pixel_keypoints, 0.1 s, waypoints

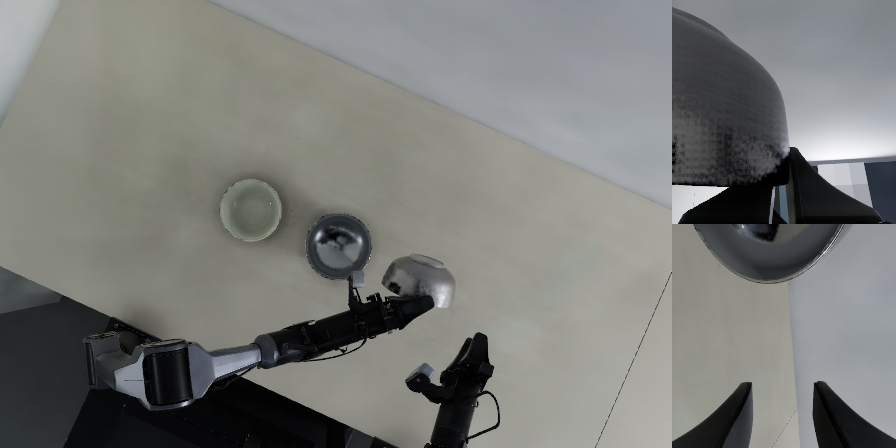R 249 215 1118, 35 -80 49, 27 -42 -87, 34. L 154 136 1088, 95 -31 -2, 0 3 -100, 5. Camera 1327, 0 -3 -100

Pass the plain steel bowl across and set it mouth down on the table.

R627773488636689495657679493 L525658527590635532588629526
